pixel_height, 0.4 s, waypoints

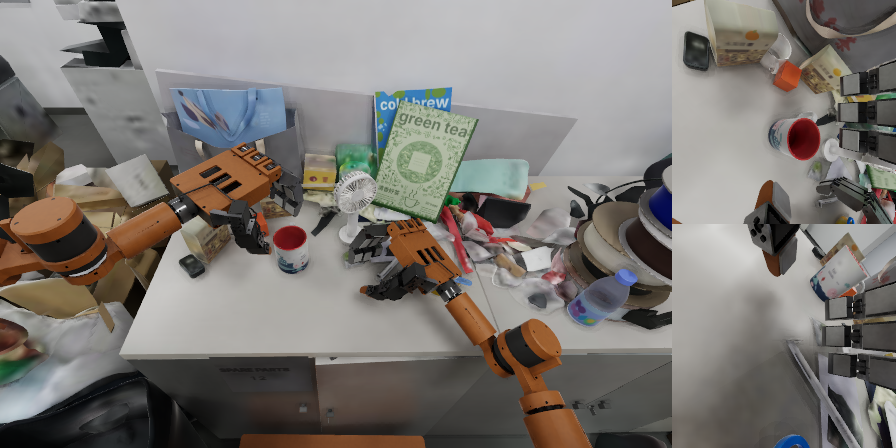R 78 618 420, -55 81 -22, -15 -35 -93, 66, tips -132 -48 136, -169 -123 131, -145 -151 130, -123 -178 113. L -142 493 450, -3 99 -11, -10 10 99, 92, tips -133 47 138, -184 152 124, -160 181 123, -132 205 111. Base. Head 0 46. Camera 664, 1 72 69, 100 -1 0

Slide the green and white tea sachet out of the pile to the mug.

R371278046500495500499t500499499i500500500m501500500r500500500 L265233171500500500499t500499501i500500500m501499500r499501500 B500500499 E500500
